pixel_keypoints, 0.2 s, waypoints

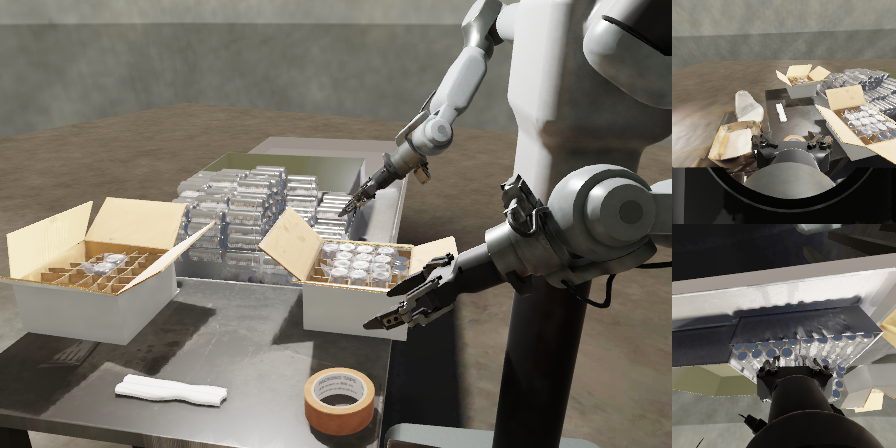R 20 -33 1382, -69 59 42, -25 35 -90, 44. L 56 109 676, -76 40 51, 40 -32 86, 89. Camera 553, 0 -93 -36

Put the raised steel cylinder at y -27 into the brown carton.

R541445499511482496507492501
